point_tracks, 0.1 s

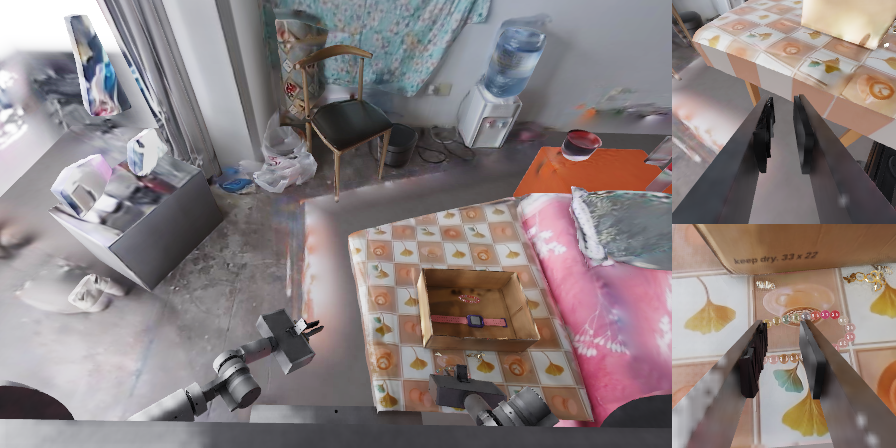R 335 438 932, 6 9 99, 99 10 -7, 24. L -57 311 971, 67 -4 74, 60 62 -51, 14. Base. Camera 1046, 0 -64 -77
0: (465.0, 392.2, 0.813)
1: (443.5, 373.5, 0.933)
2: (458.8, 375.5, 0.930)
10: (286.1, 338.8, 0.882)
11: (320.4, 331.0, 0.962)
12: (314.1, 322.3, 0.979)
base: (0.000, 0.000, 0.000)

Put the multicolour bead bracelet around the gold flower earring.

0: (465.0, 392.2, 0.813)
1: (443.4, 373.4, 0.934)
2: (458.9, 375.5, 0.930)
10: (286.2, 338.8, 0.882)
11: (320.5, 331.1, 0.962)
12: (314.1, 322.2, 0.979)
base: (-0.002, 0.009, 0.019)
